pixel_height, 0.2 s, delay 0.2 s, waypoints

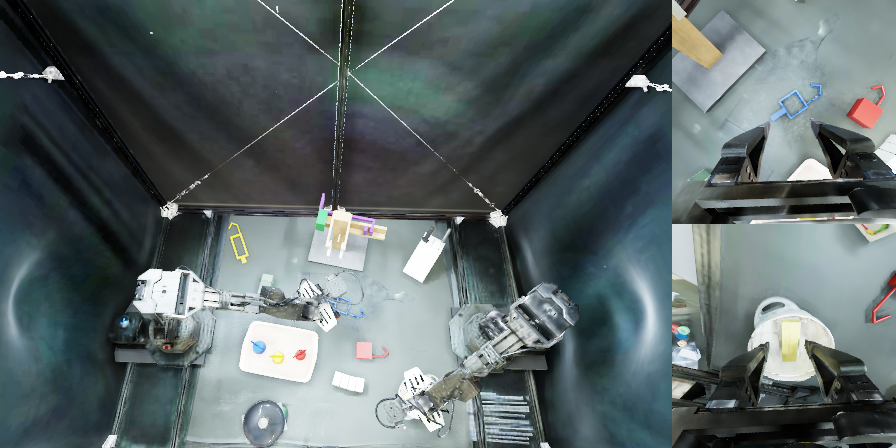R 266 1179 23, 0 100 -2, -36 1 93, 51. L 17 1155 287, 45 85 29, 56 -1 -83, 62. Camera 1227, 3 90 44, 100 -3 0

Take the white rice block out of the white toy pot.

R417398031501500499499 L331304072
